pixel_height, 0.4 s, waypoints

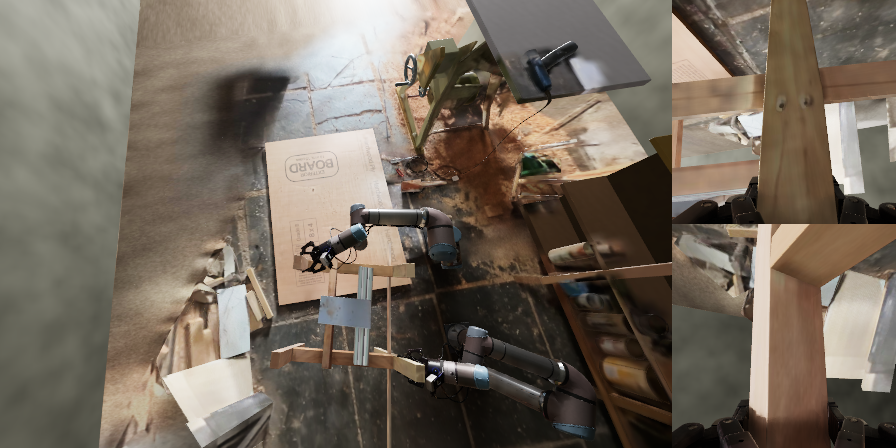R -156 1087 150, -86 28 -42, 45 7 -89, 63. L 271 1153 -261, -91 42 5, -10 -10 -99, 54. Camera 1651, 0 95 30, 100 0 0

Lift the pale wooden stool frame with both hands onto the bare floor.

R303304563500500500460 L408411496500501500460
